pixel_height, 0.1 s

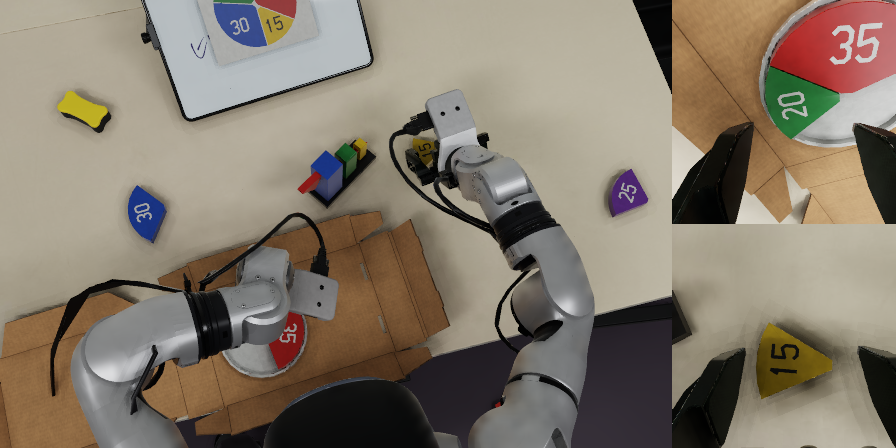R 138 904 406, -23 77 60, 93 0 36, 69. L -95 873 175, -12 99 1, -14 -1 -99, 56. Camera 929, 0 95 31, 100 0 0

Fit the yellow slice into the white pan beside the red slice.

R432150017499499499468 L261302057499499500499
